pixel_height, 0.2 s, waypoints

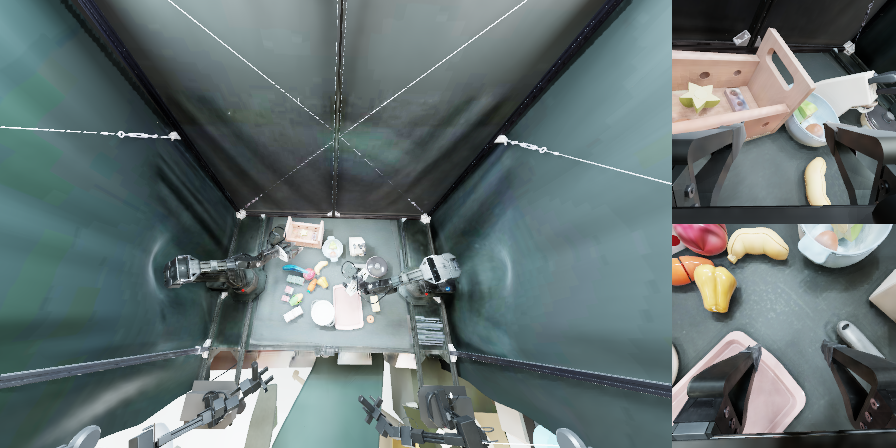R 93 1161 250, -46 78 41, 66 -1 76, 63. L -176 1081 397, 76 39 52, 65 -50 -58, 63. Camera 1228, 2 90 44, 100 -3 0

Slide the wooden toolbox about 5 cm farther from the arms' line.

L298246147501501502500
